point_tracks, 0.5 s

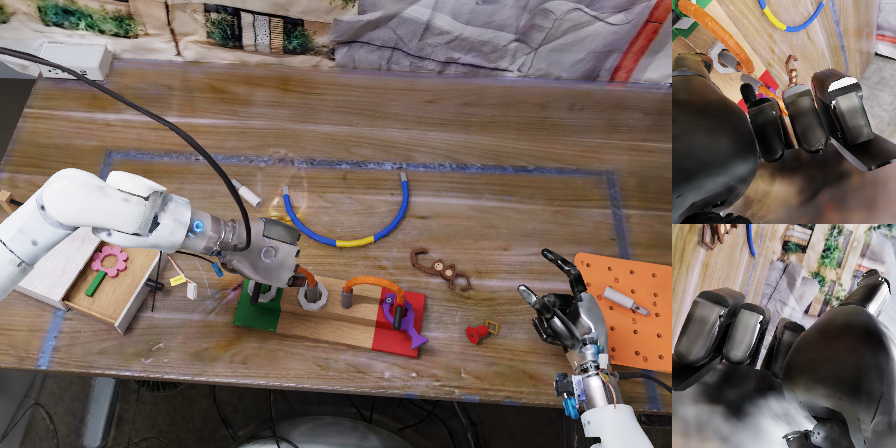R 307 86 1042, -75 -64 13, -52 46 -72, 94, tips -13 -112 245, -14 -225 244, 9 -146 145, 33 -145 138, 48 -147 128. L -94 77 1033, 3 11 99, 100 1 -4, 36, tips -38 146 232, -38 192 232, -13 155 133, 7 158 128, 24 168 121. Camera 1105, 0 -52 -86
0: (591.3, 328.5, 1.026)
1: (540.7, 260.2, 1.083)
2: (518.8, 297.5, 1.001)
3: (-0.013, -0.112, 0.245)
4: (-0.014, -0.225, 0.244)
5: (0.009, -0.146, 0.145)
6: (0.033, -0.145, 0.138)
7: (0.048, -0.147, 0.128)
10: (265.4, 270.5, 0.913)
11: (294.1, 273.6, 1.032)
12: (258.3, 273.1, 1.034)
13: (-0.038, 0.146, 0.232)
14: (-0.038, 0.192, 0.232)
15: (-0.013, 0.155, 0.133)
16: (0.007, 0.158, 0.128)
17: (0.024, 0.168, 0.121)

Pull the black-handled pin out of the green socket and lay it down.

0: (591.3, 328.6, 1.027)
1: (540.7, 260.2, 1.084)
2: (518.9, 297.7, 1.001)
10: (243.4, 290.4, 0.935)
11: (275.9, 291.1, 1.052)
12: (242.0, 287.0, 1.056)
13: (-0.039, 0.146, 0.233)
